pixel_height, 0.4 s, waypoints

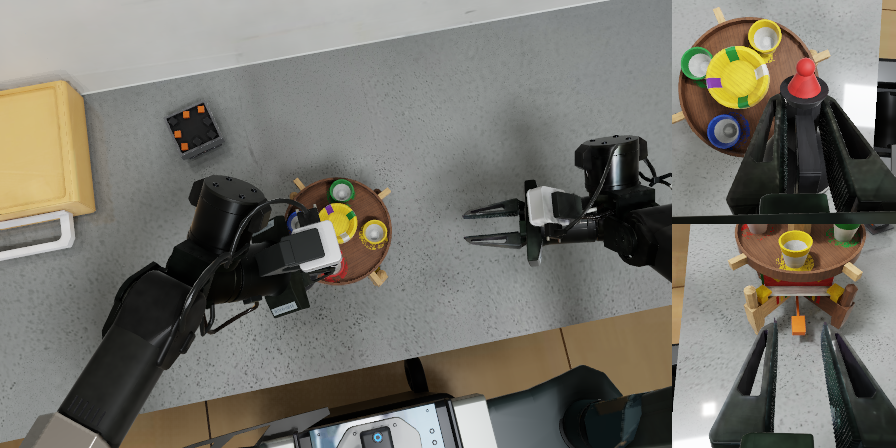R 186 713 145, -94 34 -1, -1 1 100, 25. L -18 655 92, 65 73 20, 28 1 -96, 18. Camera 902, 0 98 21, 100 0 0

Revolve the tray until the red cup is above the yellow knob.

R475227190500500500501 L311251273513498452482
